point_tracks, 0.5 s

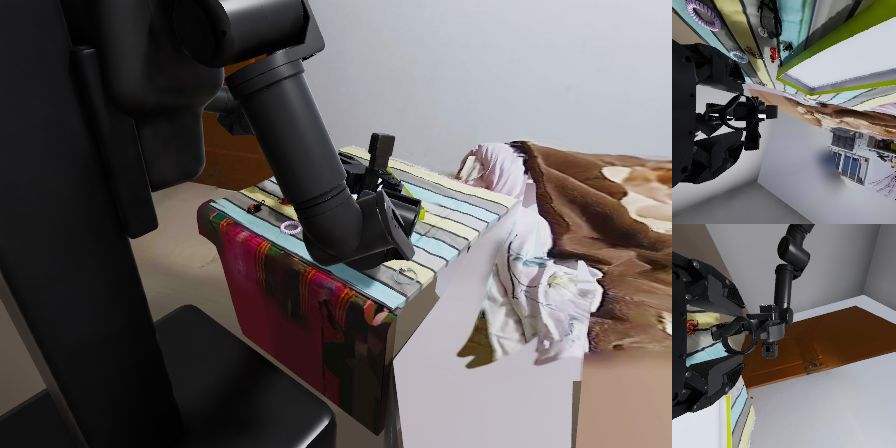R -34 -169 1129, -58 -50 65, 77 -9 63, 59. L -28 -166 1124, 76 46 -46, 25 -86 -44, 60. Camera 622, 0 -84 -54
0: (351.3, 176.5, 1.052)
1: (309.2, 155.5, 1.104)
2: (334.6, 155.7, 1.154)
10: (289.8, 138.7, 1.180)
11: (328.4, 141.4, 1.106)
12: (320.6, 171.6, 1.141)

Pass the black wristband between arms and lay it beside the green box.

0: (351.2, 176.6, 1.052)
1: (306.5, 155.5, 1.099)
2: (336.9, 155.8, 1.159)
10: (289.8, 138.7, 1.180)
11: (326.4, 149.3, 1.115)
12: (322.5, 164.1, 1.133)
